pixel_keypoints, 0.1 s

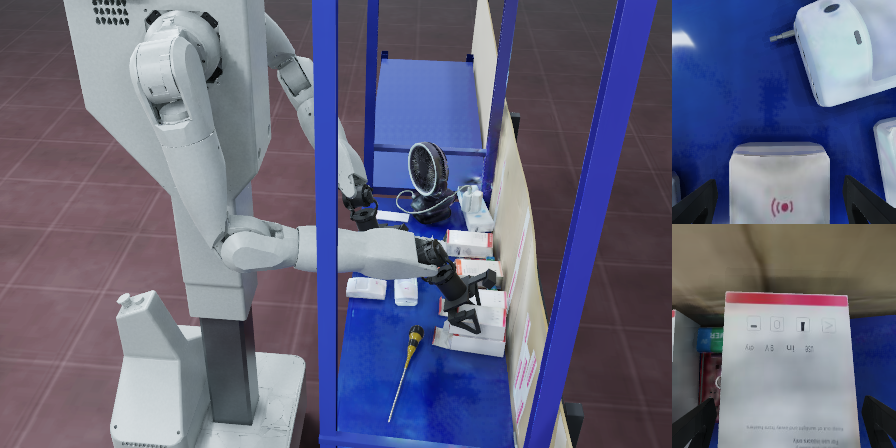R 343 229 1850, 60 72 35, -20 55 -81, 89. L 124 104 2110, 32 85 42, -36 52 -77, 77. Base. Head 0 64. Camera 1314, 0 -83 -56

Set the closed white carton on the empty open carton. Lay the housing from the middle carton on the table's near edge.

R613580499640608501638654498 L530498496538569494550537497 B500500500
